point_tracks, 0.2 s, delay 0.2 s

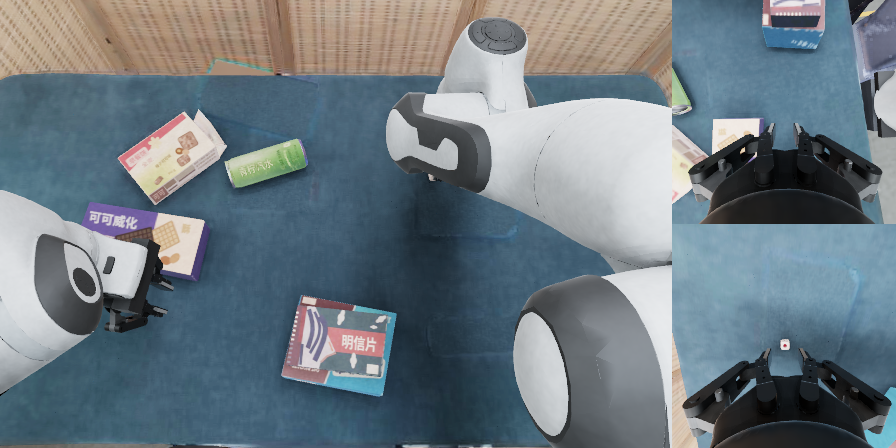R 184 -113 894, -2 34 94, 10 94 -34, 42. L -274 114 764, 26 37 89, -15 93 -34, 30. Camera 861, 0 -35 -94
0: (454.3, 126.7, 0.781)
1: (435.1, 146.5, 0.904)
2: (440.9, 177.3, 0.883)
10: (106.6, 276.5, 0.656)
11: (154.4, 313.4, 0.755)
12: (163.2, 282.0, 0.772)

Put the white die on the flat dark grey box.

0: (455.5, 125.6, 0.777)
1: (438.1, 145.9, 0.900)
2: (444.1, 176.7, 0.879)
10: (106.1, 278.8, 0.658)
11: (153.6, 316.1, 0.756)
12: (162.5, 284.5, 0.773)
